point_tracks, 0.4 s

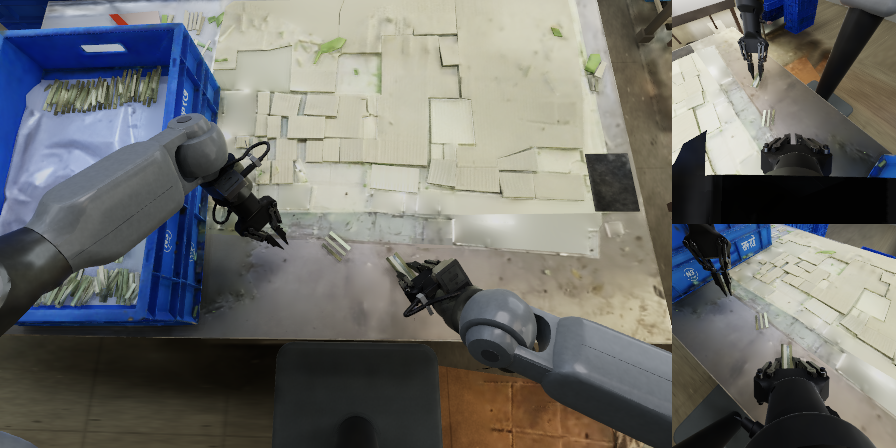R 141 95 808, -26 -13 96, 79 -59 13, 27. L -110 42 810, 41 56 72, -67 72 -18, 13. Camera 848, -5 -28 -96
0: (432.2, 285.7, 0.693)
1: (394.9, 276.3, 0.805)
2: (412.3, 262.5, 0.811)
10: (250.6, 210.4, 0.724)
11: (277.7, 250.2, 0.807)
12: (288.8, 238.6, 0.813)

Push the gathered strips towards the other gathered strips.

0: (397.6, 278.7, 0.704)
1: (365.4, 271.7, 0.816)
2: (380.2, 258.5, 0.822)
10: (250.6, 210.5, 0.724)
11: (277.7, 250.2, 0.807)
12: (288.8, 238.6, 0.813)
